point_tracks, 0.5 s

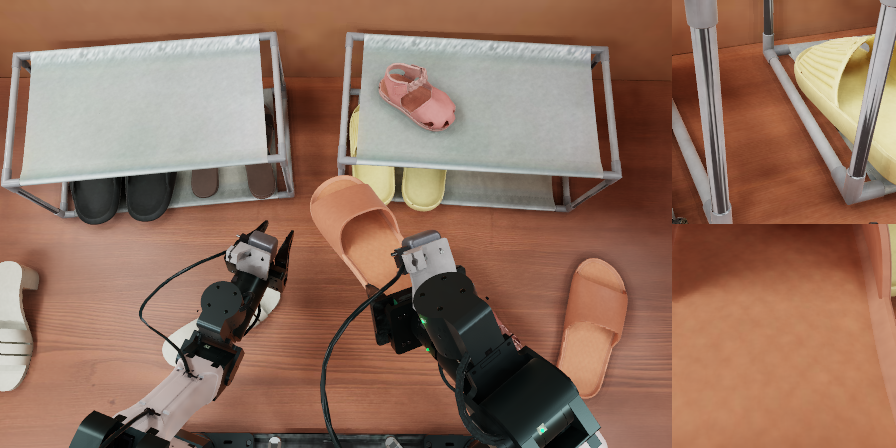R 82 77 638, -33 -36 87, 93 -29 23, 78. L -103 13 843, 37 -82 44, 93 36 -11, 45. Camera 969, 0 -28 -96
0: (448.1, 334.4, 0.533)
1: (364.4, 295.3, 0.626)
2: (432.3, 270.9, 0.649)
10: (244.9, 292.9, 0.789)
11: (293.7, 238.4, 0.839)
12: (259.2, 224.8, 0.846)

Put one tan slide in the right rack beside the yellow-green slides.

0: (486.2, 334.5, 0.551)
1: (409.8, 302.2, 0.654)
2: (463.4, 285.4, 0.671)
10: (274.2, 267.2, 0.818)
11: (323.1, 217.5, 0.863)
12: (290.2, 202.6, 0.872)
